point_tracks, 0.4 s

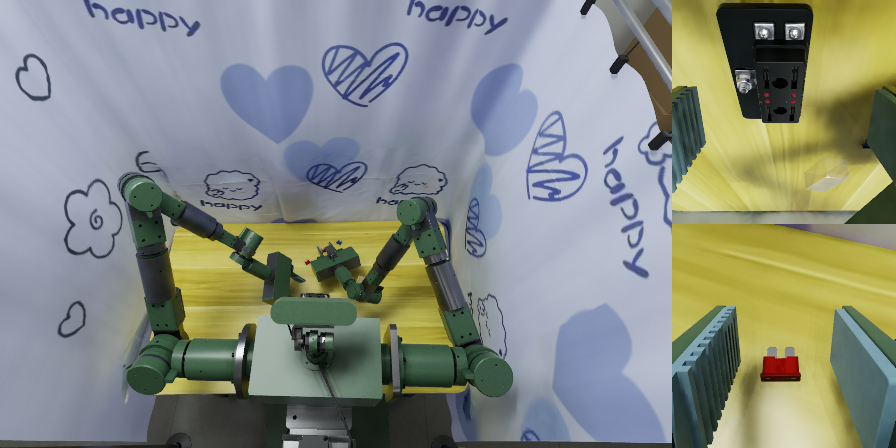R -40 89 1356, -33 -39 86, 92 -33 20, 38. L -120 222 1237, 53 44 73, 3 -86 50, 66. Camera 1252, -1 -50 -86
0: (335.9, 264.5, 1.254)
1: (317.7, 251.2, 1.351)
2: (332.3, 245.7, 1.362)
10: (276.6, 278.8, 1.150)
11: (300.8, 278.6, 1.258)
12: (298.9, 303.4, 1.215)

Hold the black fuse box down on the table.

0: (336.8, 270.2, 1.268)
1: (317.5, 252.7, 1.355)
2: (332.2, 247.1, 1.366)
